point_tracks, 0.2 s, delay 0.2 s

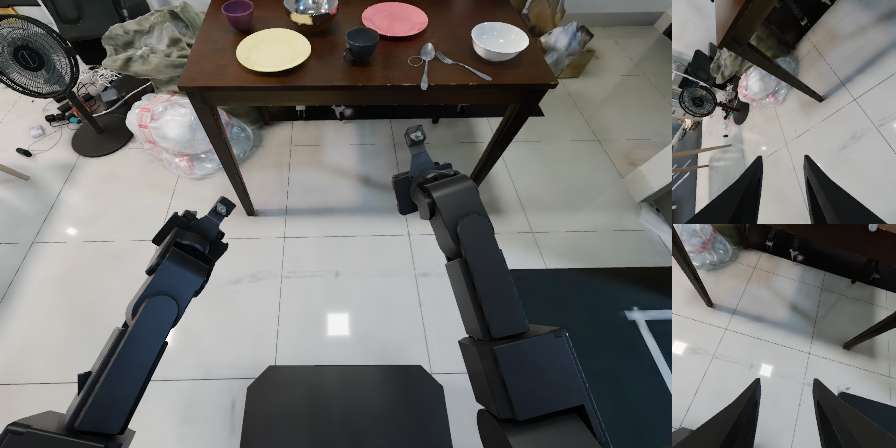R 142 -83 589, -11 -28 95, 95 -30 2, 40. L -259 -6 575, -20 -45 87, 70 56 45, 31. Base. Camera 548, 0 -50 -87
0: (433.5, 193.0, 0.475)
1: (393.6, 186.3, 0.588)
2: (422.4, 177.3, 0.589)
10: (186.8, 254.9, 0.471)
11: (213.0, 228.3, 0.586)
12: (189.0, 213.4, 0.563)
base: (0.000, 0.000, 0.000)

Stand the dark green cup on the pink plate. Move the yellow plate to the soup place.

0: (413.8, 174.9, 0.453)
1: (366.7, 180.5, 0.561)
2: (393.2, 166.8, 0.571)
10: (182.0, 271.8, 0.455)
11: (206.2, 241.5, 0.570)
12: (184.3, 223.5, 0.543)
